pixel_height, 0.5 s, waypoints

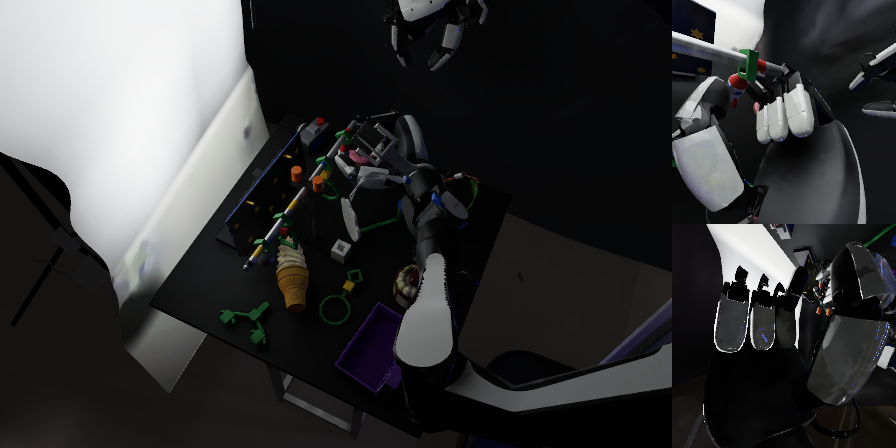R 148 633 737, -11 82 -56, 98 0 -20, 29, tips 36 99 71, 38 44 76, 22 74 7, 37 72 -7, 50 71 -23. L 16 713 601, -84 49 22, 25 -1 97, 18, tips 25 -92 76, 25 -47 78, 19 -76 9, 34 -74 0, 49 -77 -18. Camera 832, 0 84 54, 100 0 0

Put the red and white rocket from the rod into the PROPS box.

R420061199500500500505t500499500i500501500 L343151121501500501482t500499500i500500500
